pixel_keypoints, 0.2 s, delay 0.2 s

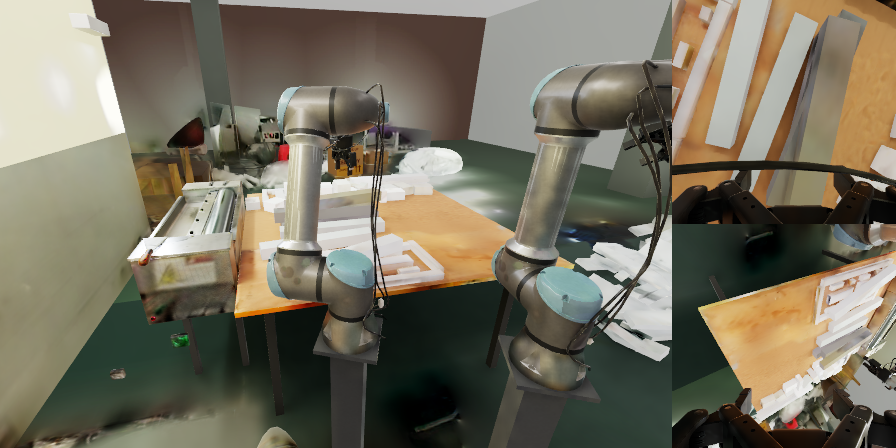R 832 -193 872, -49 33 81, -85 -40 -35, 88. L 34 -228 1372, 0 87 49, -56 -41 72, 88. Camera 597, -1 -92 -39

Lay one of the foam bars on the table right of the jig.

L498413581494446572503456567
